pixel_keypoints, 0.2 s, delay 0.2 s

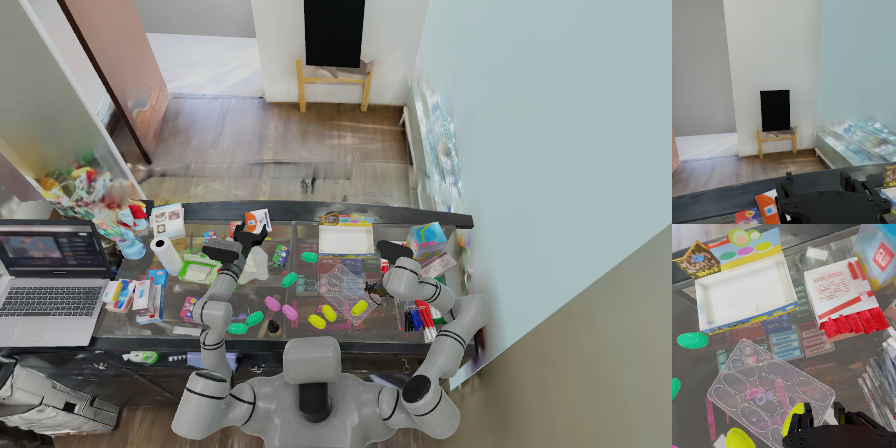R 121 209 1155, -11 30 95, 96 27 3, 30. L -258 9 1188, 16 -64 76, 98 17 -6, 62. Camera 1156, 3 -57 -82

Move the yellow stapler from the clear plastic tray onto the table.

R534597506523608504536615499
